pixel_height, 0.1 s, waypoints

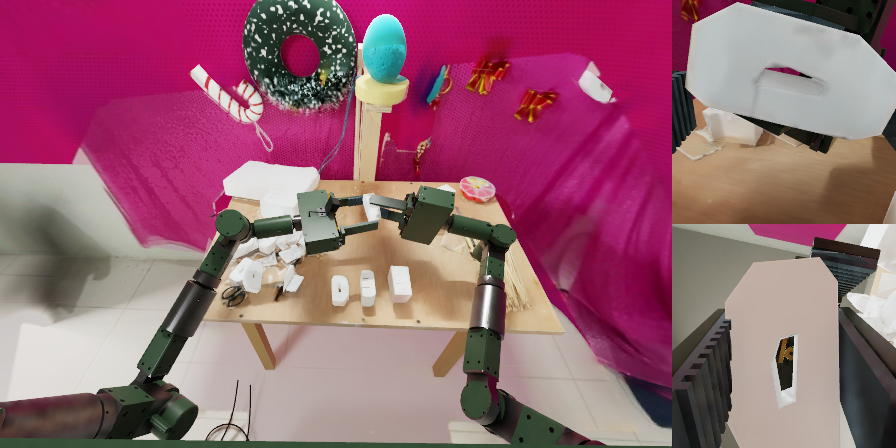R 87 441 487, -97 -9 24, -4 98 22, 34. L 69 456 481, 98 -1 20, 20 1 -98, 79. Base. Head 0 46. Camera 608, 0 72 70, 100 0 0

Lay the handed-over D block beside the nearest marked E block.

R374206166500499500496 L367213152500500501507 B500500500 E500497
